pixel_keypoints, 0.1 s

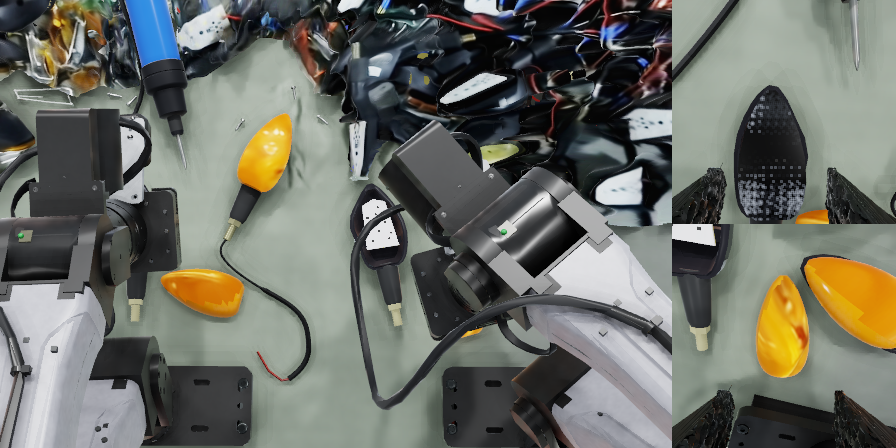R 114 60 807, 1 21 98, 96 -26 5, 52. L -181 0 856, 0 -10 100, 100 -6 0, 51. Camera 882, -1 -20 -98

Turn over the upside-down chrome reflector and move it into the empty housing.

R655572500590624500675588500 L272530510343510509260518508
